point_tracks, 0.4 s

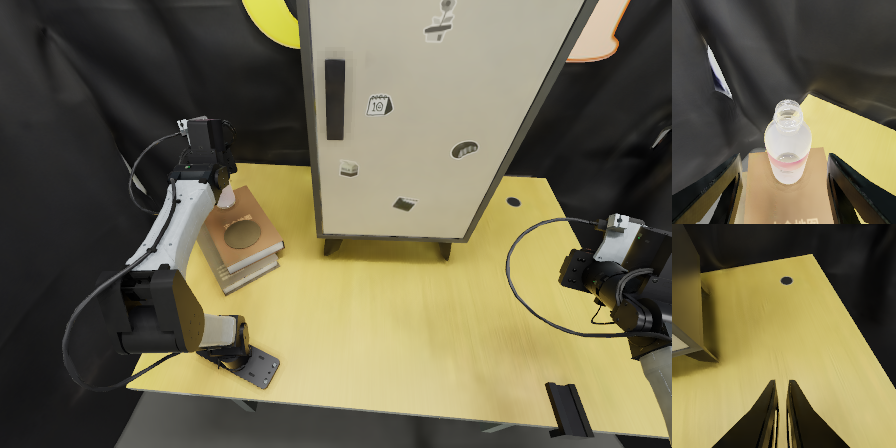R 451 64 582, 27 -24 93, 95 25 -21, 9. L -313 -157 759, -42 -32 85, 88 -37 30, 60. Camera 781, 0 -64 -77
0: (613.8, 285.6, 0.470)
1: (568.7, 256.3, 0.585)
2: (586.1, 260.6, 0.579)
10: (211.8, 167.8, 0.657)
11: (224.0, 154.8, 0.771)
12: (191.0, 164.7, 0.747)

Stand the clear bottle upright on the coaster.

0: (613.9, 285.6, 0.470)
1: (568.6, 256.4, 0.585)
2: (586.1, 260.6, 0.579)
10: (211.9, 168.3, 0.659)
11: (222.3, 153.3, 0.770)
12: (189.5, 163.9, 0.746)
